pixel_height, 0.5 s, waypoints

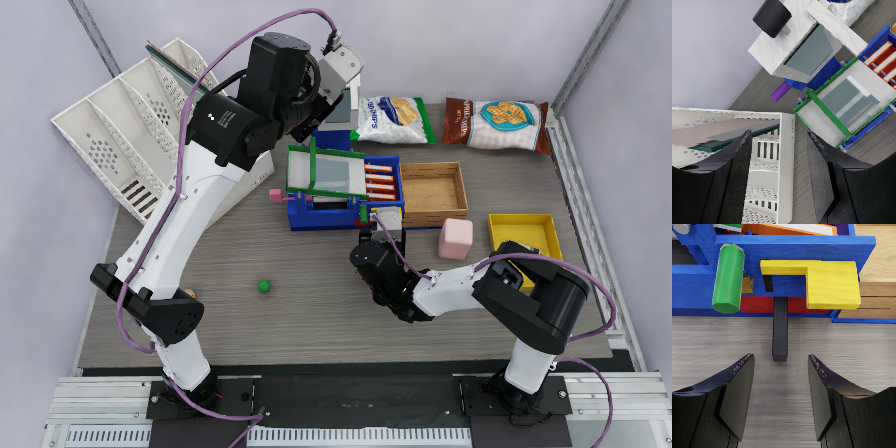R 74 901 459, -2 38 93, 100 0 3, 42. L -69 558 541, 29 51 81, 67 49 -55, 42. Camera 964, -2 87 49, 100 2 0

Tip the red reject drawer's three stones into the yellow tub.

R379243065502501500499 L293097325499578507504
